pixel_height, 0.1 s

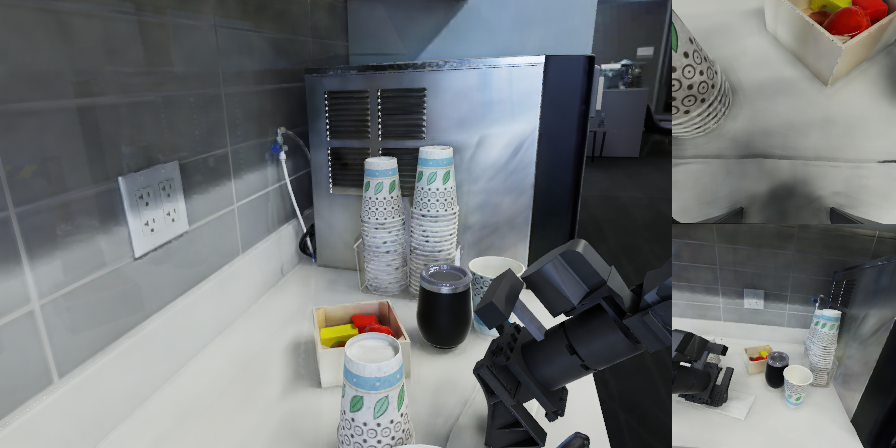R 182 412 455, -61 70 37, 51 0 86, 73. Camera 428, -2 31 95, 100 5 0

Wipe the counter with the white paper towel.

R503422003494501493500
